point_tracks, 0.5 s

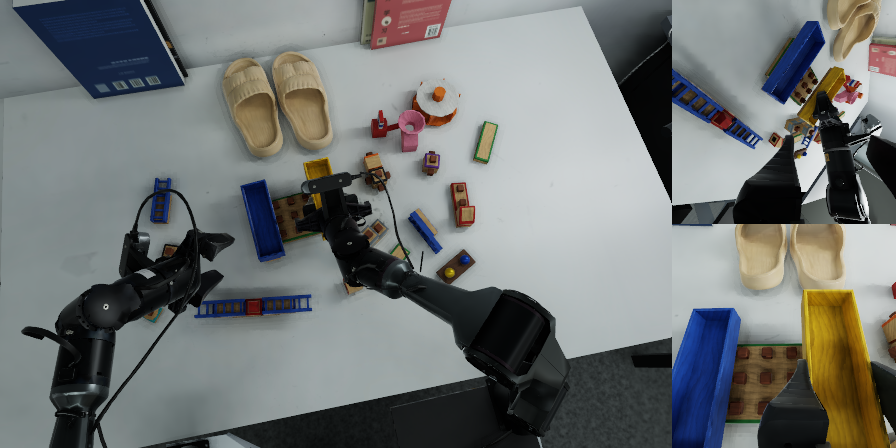R -18 -47 905, -20 -46 87, 97 -23 9, 52. L -187 54 737, 47 -25 85, 35 -83 -44, 67. Camera 930, 0 -29 -96
0: (338.9, 228.4, 0.801)
1: (308.7, 204.0, 0.902)
2: (344.3, 195.6, 0.909)
10: (159.0, 285.0, 0.635)
11: (225.6, 235.3, 0.718)
12: (212.5, 278.9, 0.756)

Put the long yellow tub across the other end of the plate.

0: (338.7, 229.9, 0.807)
1: (312.2, 205.6, 0.909)
2: (340.4, 198.4, 0.914)
10: (159.0, 284.9, 0.635)
11: (225.7, 235.1, 0.717)
12: (212.5, 279.2, 0.756)
